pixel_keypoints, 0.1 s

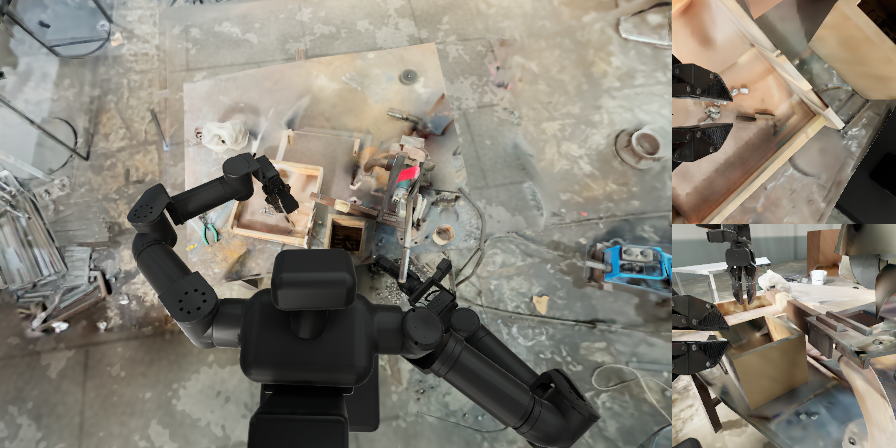R 145 121 1072, -60 -46 66, 34 60 72, 11. L -193 -64 1210, 7 40 91, -79 58 -19, 26. Camera 1254, 1 -30 -95

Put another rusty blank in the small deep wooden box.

R579583497551552509554556500 L441453505445480506453472504
